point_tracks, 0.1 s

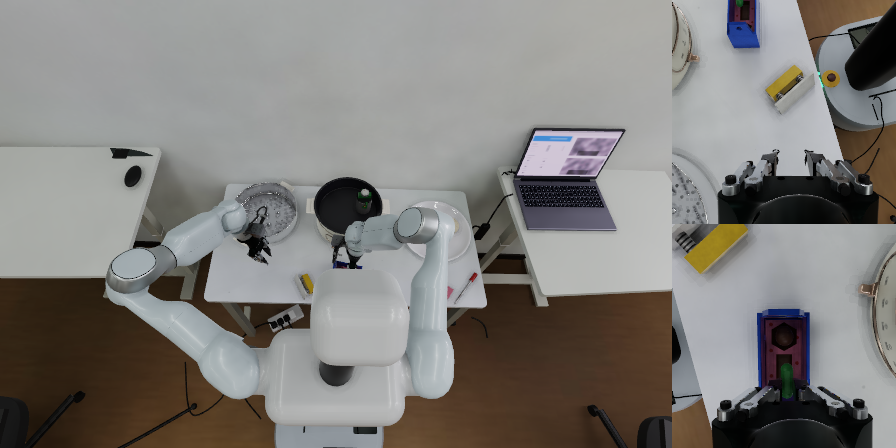R 69 187 1506, -2 50 87, 25 -84 49, 13. L -259 132 1380, 24 54 80, -25 83 -49, 29. Camera 1465, 1 -50 -86
0: (354.3, 256.8, 1.402)
1: (351.6, 272.6, 1.497)
2: (353.4, 265.4, 1.514)
10: (254.6, 242.9, 1.283)
11: (265.7, 264.5, 1.368)
12: (270.1, 253.2, 1.392)

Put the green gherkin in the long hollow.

0: (354.1, 259.1, 1.418)
1: (351.6, 274.2, 1.515)
2: (353.1, 268.0, 1.529)
10: (254.6, 242.9, 1.283)
11: (265.7, 264.5, 1.368)
12: (270.1, 253.0, 1.392)
